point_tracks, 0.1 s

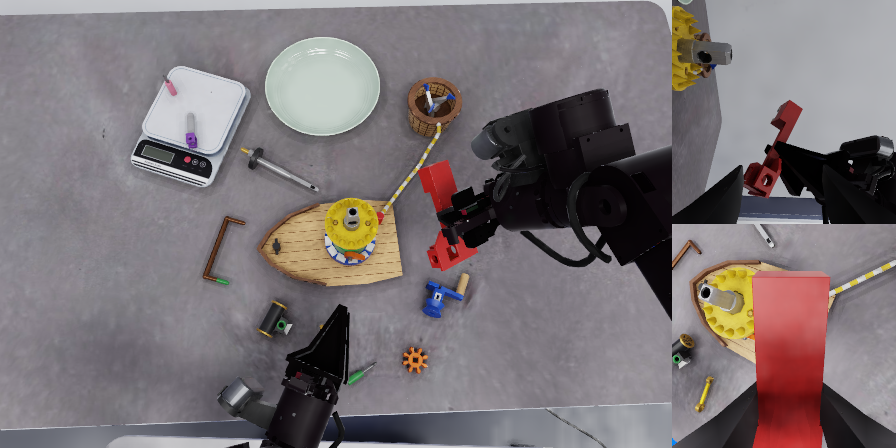R 143 -14 574, -48 6 87, 81 -34 47, 32. L 7 107 539, 38 -88 27, -8 -32 -94, 41. Camera 748, 0 -32 -95
0: (540.2, 202.4, 0.469)
1: (439.4, 220.0, 0.562)
2: (469.4, 205.8, 0.587)
10: (299.6, 425.3, 0.507)
11: (340.2, 315.2, 0.511)
12: (344.0, 322.6, 0.568)

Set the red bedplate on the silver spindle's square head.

0: (529.2, 203.0, 0.442)
1: (425.0, 221.5, 0.531)
2: (433.6, 210.8, 0.541)
10: (306.2, 441.8, 0.484)
11: (333.0, 320.8, 0.494)
12: (352.5, 333.4, 0.545)
